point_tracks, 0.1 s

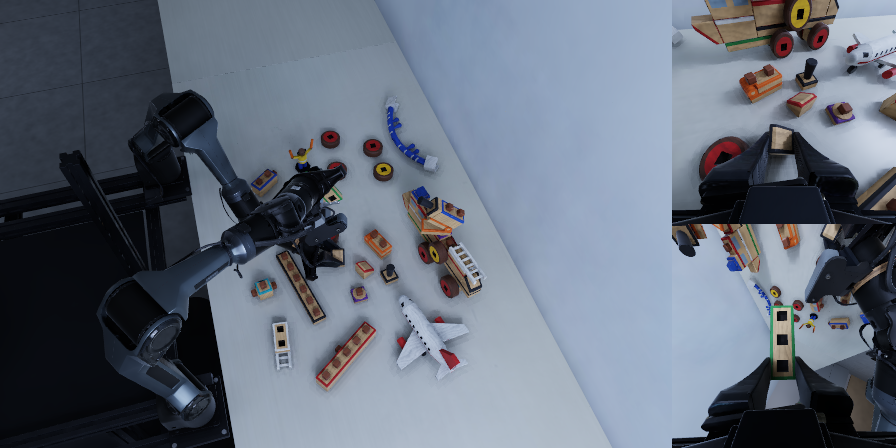R -42 -85 1077, 21 -36 91, -85 40 35, 31. L -2 74 1282, 75 36 55, 2 82 -57, 30. Camera 1129, 0 -56 -83
0: (297.6, 199.8, 0.968)
1: (325.5, 174.1, 1.068)
2: (303.4, 185.3, 1.086)
10: (293.7, 238.2, 1.216)
11: (335.4, 265.7, 1.268)
12: (335.0, 246.9, 1.297)

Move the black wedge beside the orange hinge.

0: (297.6, 199.8, 0.968)
1: (323.2, 175.2, 1.070)
2: (305.5, 184.1, 1.084)
10: (293.7, 238.2, 1.216)
11: (335.4, 263.9, 1.271)
12: (335.1, 248.6, 1.294)
